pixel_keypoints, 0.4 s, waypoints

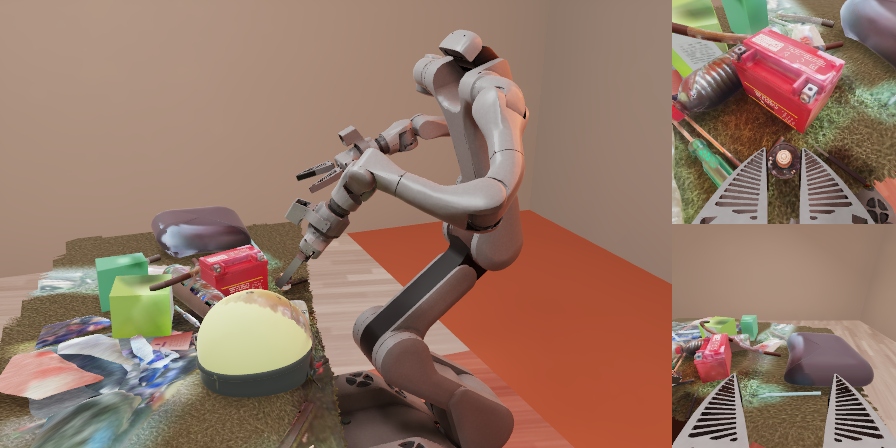R -88 -121 2124, -88 45 -18, -34 -32 89, 119. L -132 139 1827, -56 72 41, 24 -33 91, 43. Camera 816, 0 -94 -34

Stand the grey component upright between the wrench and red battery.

R506413500478448502464431498 L443541474421585473414599477
